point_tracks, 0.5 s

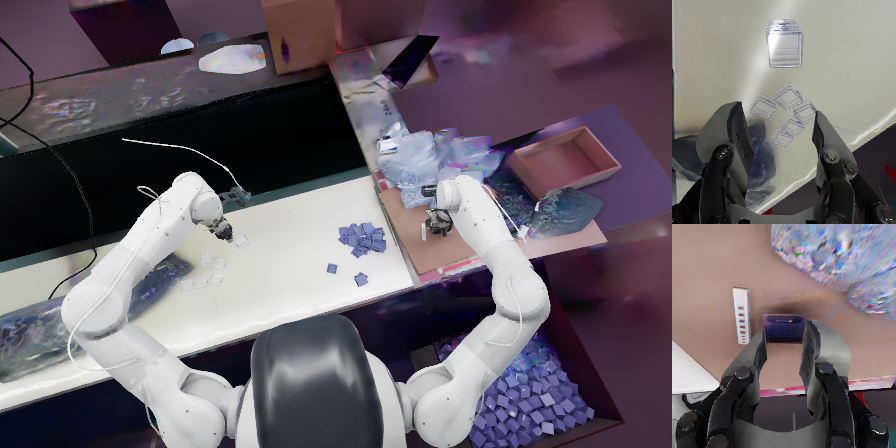R 330 20 1166, 2 40 92, 100 -10 2, 29. L -333 30 1071, 2 40 92, 69 66 -30, 52. Camera 1128, -2 -40 -92
0: (446.4, 214.7, 1.056)
1: (429.3, 230.9, 1.166)
2: (443.9, 229.4, 1.167)
10: (212.4, 217.3, 0.961)
11: (232.9, 242.0, 1.060)
12: (218.6, 226.1, 1.082)

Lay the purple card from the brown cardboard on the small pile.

0: (424.3, 226.7, 1.012)
1: (409.8, 243.9, 1.120)
2: (422.4, 239.2, 1.125)
